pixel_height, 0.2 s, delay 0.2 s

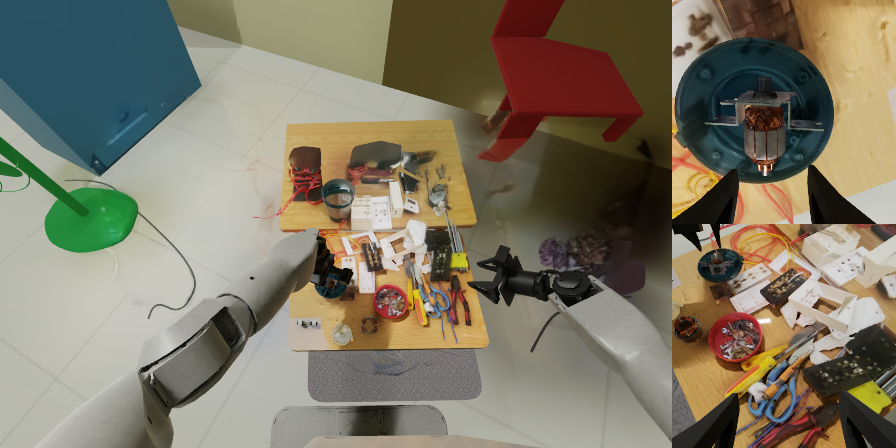R 357 804 316, -64 64 43, 56 0 83, 61. L -50 984 376, 9 99 -5, -41 -1 -91, 42. Base. Camera 1059, -1 86 50, 100 1 0

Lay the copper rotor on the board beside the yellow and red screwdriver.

R477275255500500500501 L325280058500500500499 B500500500
